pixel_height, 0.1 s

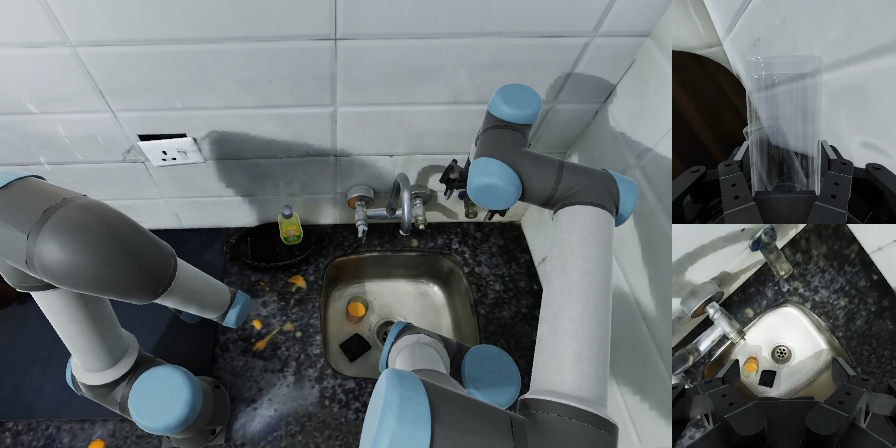R 284 731 488, 2 100 1, 79 -1 -61, 85. L -566 939 498, -82 0 58, 54 33 77, 57. Camera 1042, 0 86 52, 100 0 0

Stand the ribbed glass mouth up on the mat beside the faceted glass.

R468206312 L116255109458479524483
